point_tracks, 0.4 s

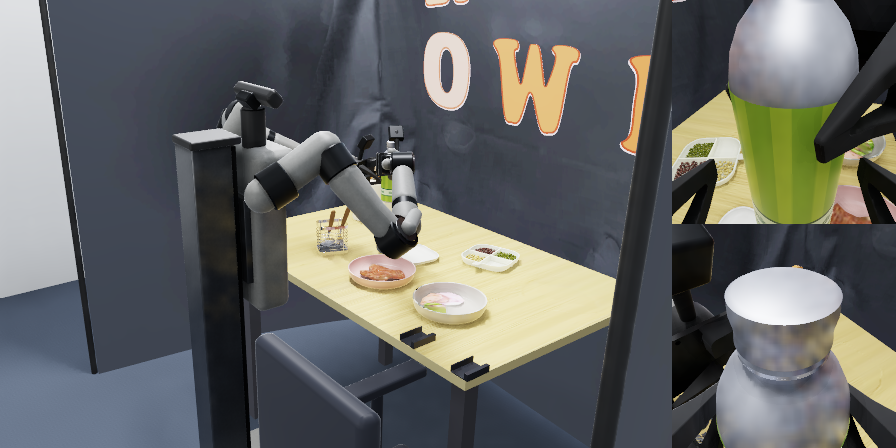R 165 -178 2035, -8 -8 99, 100 -2 8, 61. L 154 -141 2055, 77 31 -56, -64 27 -72, 89. Base. Camera 843, 0 -94 -34
0: (398.2, 164.2, 1.916)
1: (377.9, 164.5, 2.032)
2: (404.6, 164.1, 2.038)
10: (355.9, 166.9, 2.123)
11: (376.3, 181.3, 2.016)
12: (397.4, 173.5, 2.094)
base: (0.000, 0.000, 0.000)

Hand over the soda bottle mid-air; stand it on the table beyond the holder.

0: (398.1, 164.2, 1.916)
1: (384.6, 164.5, 2.033)
2: (397.9, 164.2, 2.037)
10: (359.3, 167.8, 2.114)
11: (379.8, 182.3, 2.007)
12: (401.1, 174.4, 2.086)
